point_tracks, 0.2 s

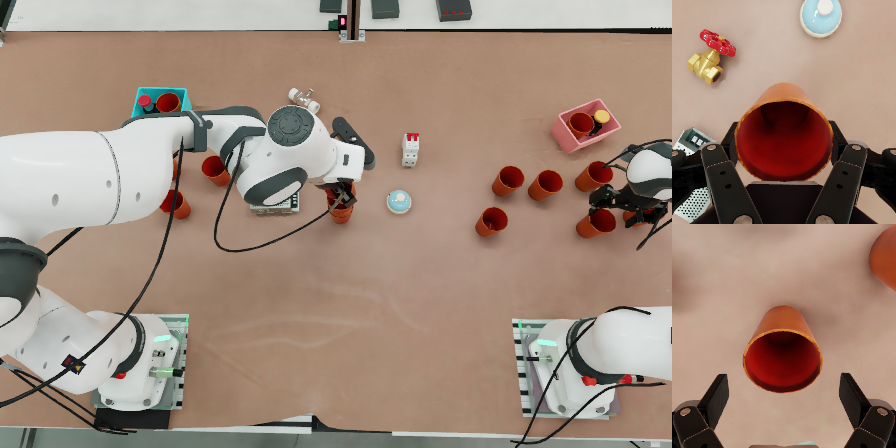R 687 -11 1015, -5 47 88, 93 34 -13, 88. L 8 -85 939, 23 18 96, 58 77 -28, 68. Camera 1061, -1 -32 -95
0: (641.8, 194.0, 0.909)
1: (585.9, 212.2, 1.022)
2: (629.4, 226.8, 1.008)
10: (326.6, 172.2, 0.824)
11: (350.5, 201.8, 0.926)
12: (328.6, 173.8, 0.951)

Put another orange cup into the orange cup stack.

0: (642.2, 192.8, 0.910)
1: (586.4, 211.2, 1.023)
2: (630.1, 225.7, 1.009)
10: (325.7, 172.4, 0.821)
11: (344.6, 195.4, 0.930)
12: (332.6, 180.0, 0.943)
